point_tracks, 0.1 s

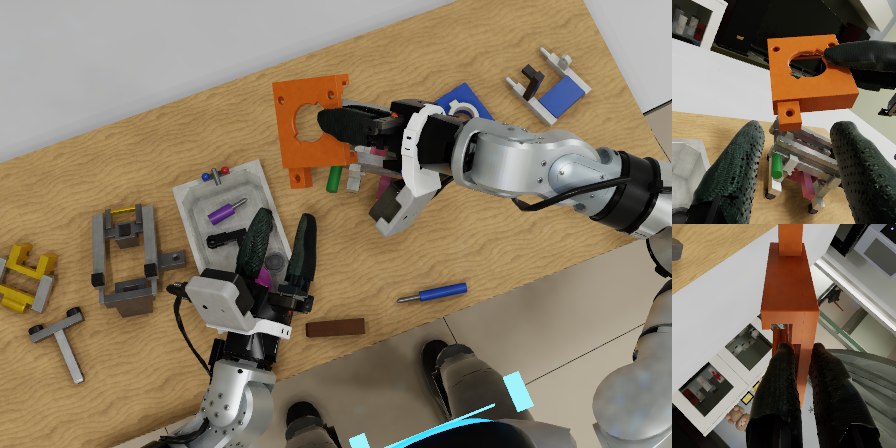R -2 -98 782, -83 -26 49, -55 20 -81, 6. L -49 0 804, 23 -96 19, 86 10 -51, 39. Camera 951, 0 -26 -97
0: (448.5, 146.5, 0.723)
1: (340.9, 117.6, 0.792)
2: (325.7, 120.5, 0.771)
10: (254.9, 347.0, 0.781)
11: (311.3, 227.4, 0.789)
12: (260.4, 221.3, 0.819)

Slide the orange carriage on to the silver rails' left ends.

0: (448.4, 146.6, 0.723)
1: (339.1, 118.1, 0.790)
2: (327.4, 120.3, 0.774)
10: (261.6, 344.6, 0.781)
11: (315.4, 224.0, 0.792)
12: (264.7, 220.6, 0.824)
